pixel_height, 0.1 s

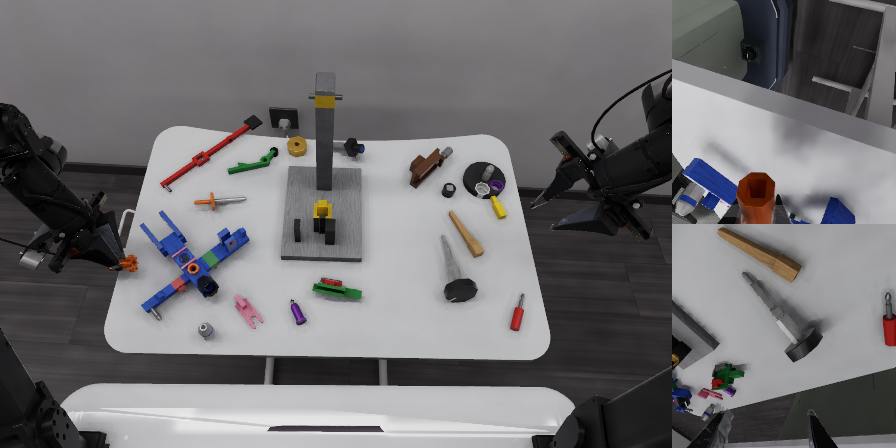R 310 513 303, -44 90 2, 67 34 -66, 38. L -334 652 284, 41 85 -32, -3 36 93, 16. Camera 700, 3 88 48, 100 -3 0

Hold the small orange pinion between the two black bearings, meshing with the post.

R548214187500500500501 L122267033498497498484
